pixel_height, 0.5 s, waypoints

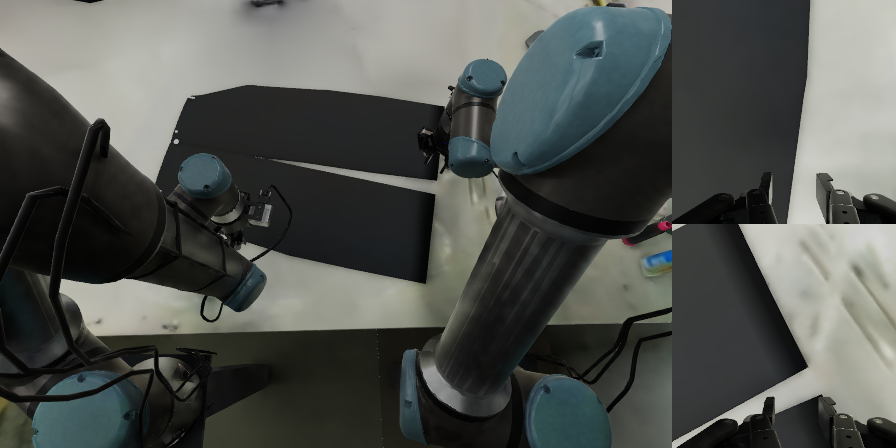R 261 842 446, 0 100 0, 81 0 -59, 40. L -206 871 275, -1 100 0, -18 0 -98, 40. Camera 948, 2 95 32, 100 -2 0

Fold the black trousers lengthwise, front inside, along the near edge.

R409223096501573500499 L215225072500499500499
